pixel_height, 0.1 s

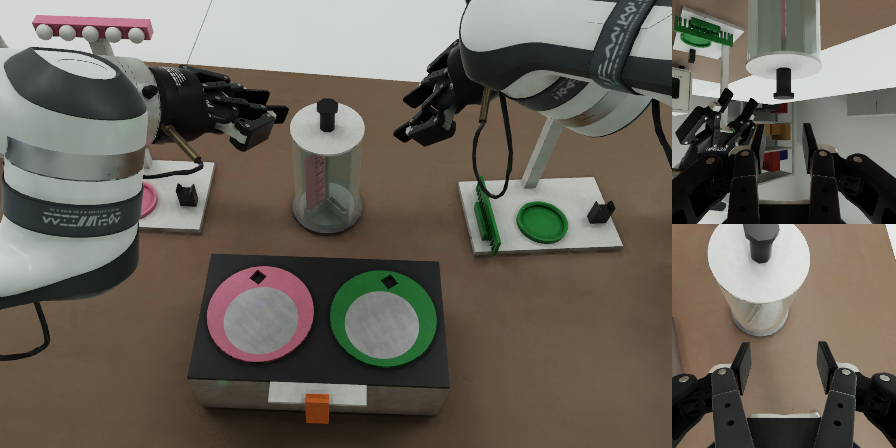R 102 525 560, -51 82 26, 28 -13 95, 56. L -73 464 513, 66 50 56, -65 0 76, 35. Camera 733, 1 81 59, 100 -1 0

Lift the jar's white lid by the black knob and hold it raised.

R385103236497489527499 L268106269500500500499
